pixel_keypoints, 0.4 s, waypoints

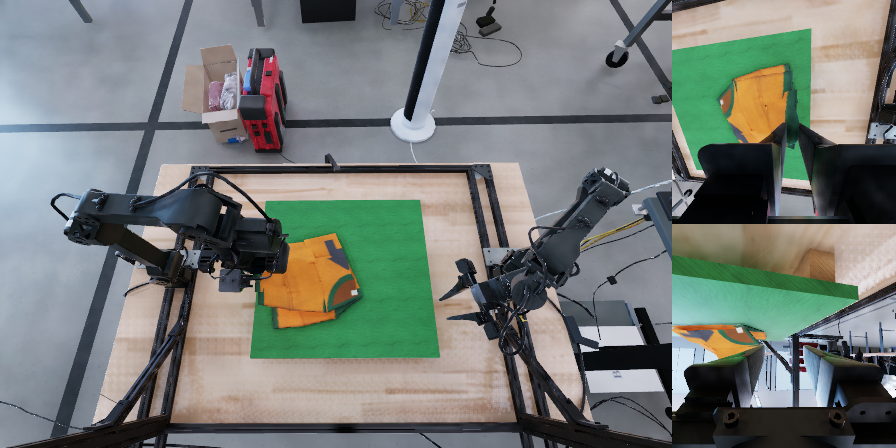R 261 196 766, -79 43 44, 26 88 -40, 40. L -171 99 712, 15 49 86, -99 2 17, 12. Camera 931, -1 -42 -91

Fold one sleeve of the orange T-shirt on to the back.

R663599500607608498615642502 L400523472423561473431561475
